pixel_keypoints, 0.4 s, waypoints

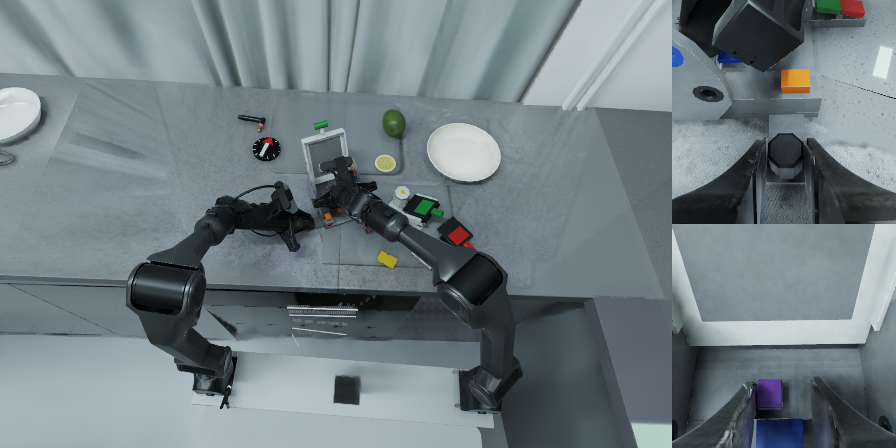R 1 -86 985, -25 -24 94, 93 -31 17, 29. L -70 -6 957, 71 6 70, 36 83 -43, 18. Camera 873, 1 -47 -88

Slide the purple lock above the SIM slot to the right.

R522459508497453507519444508 L431492502472503506470493498
